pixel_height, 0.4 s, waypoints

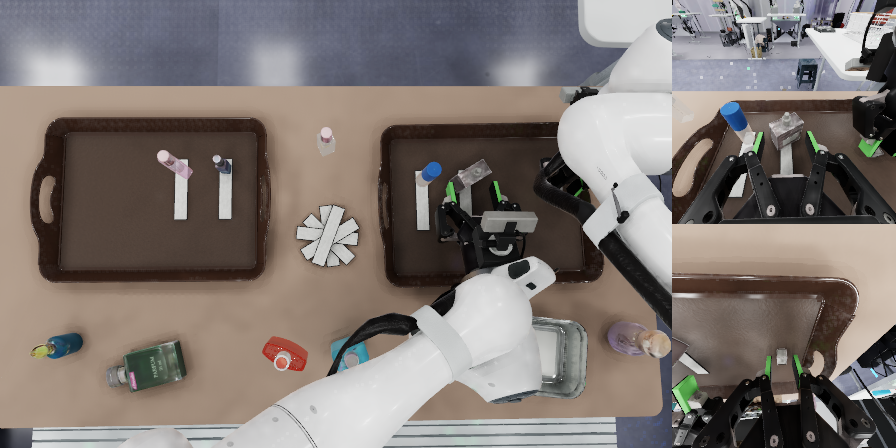R 417 826 143, 1 94 -33, 100 0 1, 38. L 252 803 144, -3 42 91, 100 1 3, 71. Camera 854, 3 99 10, 100 -3 0

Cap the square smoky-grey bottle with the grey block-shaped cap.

R558192020500500501462 L471179041500500500496
